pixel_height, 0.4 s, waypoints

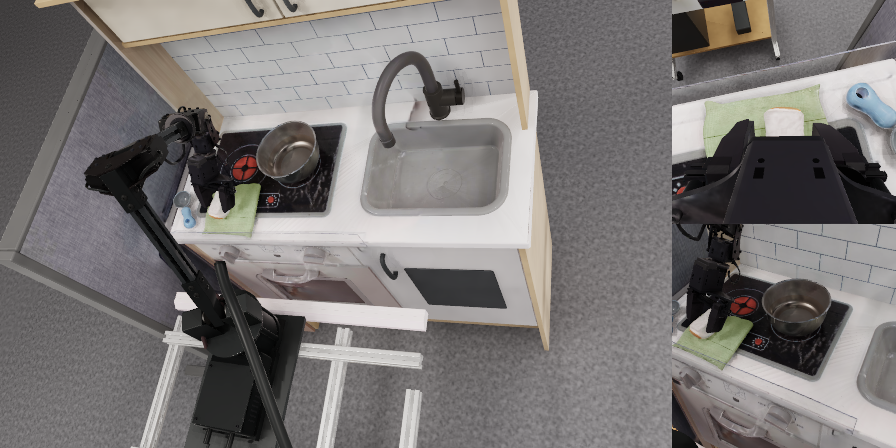R -540 808 550, -21 83 -51, -92 1 39, 42. Camera 914, -31 83 47, 93 36 0

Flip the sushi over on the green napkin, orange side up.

R222197100445502523501
